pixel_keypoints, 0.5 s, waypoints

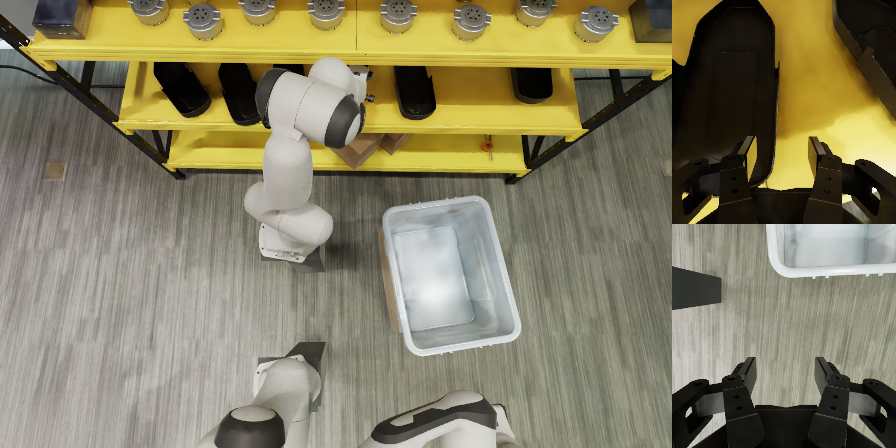R 325 506 865, 0 23 97, 99 -11 3, 50. L 83 -481 1275, 17 -32 93, 95 30 -7, 44. Camera 1648, 0 -23 -97

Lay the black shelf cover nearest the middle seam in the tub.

R648826500613801500642795500 L517311549530316545512309545
